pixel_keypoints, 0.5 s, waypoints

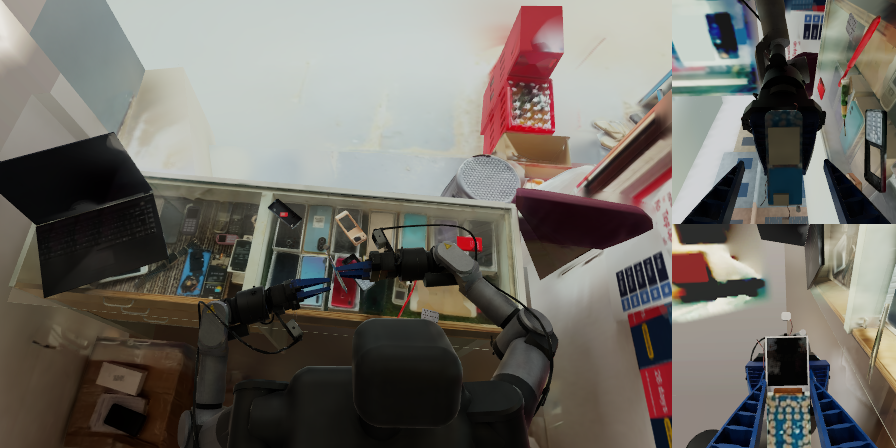R 12 127 1086, -100 7 -3, 1 44 90, 35. L -28 158 1070, 97 -23 10, 1 44 90, 64. Camera 1172, -2 -43 -90

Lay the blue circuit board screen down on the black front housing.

R549566499504567504504575494 L458602503502592500502579507
